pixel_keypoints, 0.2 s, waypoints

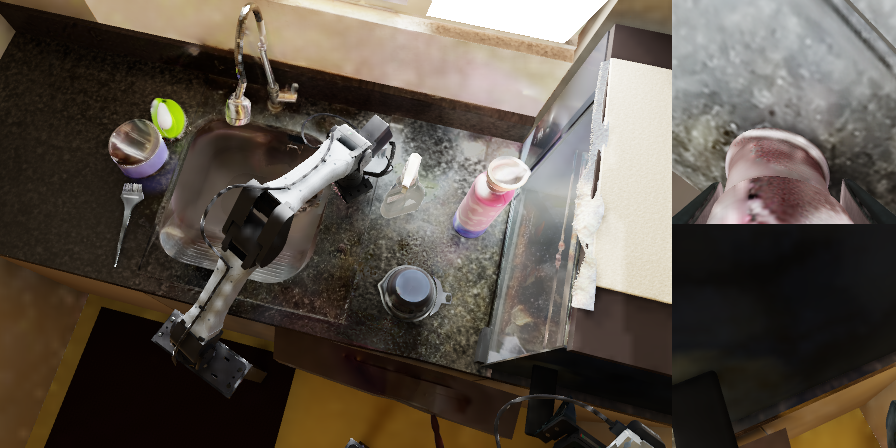R 389 300 764, 46 -46 76, 81 57 -15, 98. L 27 -85 1196, -2 23 97, 50 85 -19, 50. Camera 1118, 0 -33 -94

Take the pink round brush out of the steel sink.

R752882500 L513423502516466501504434500
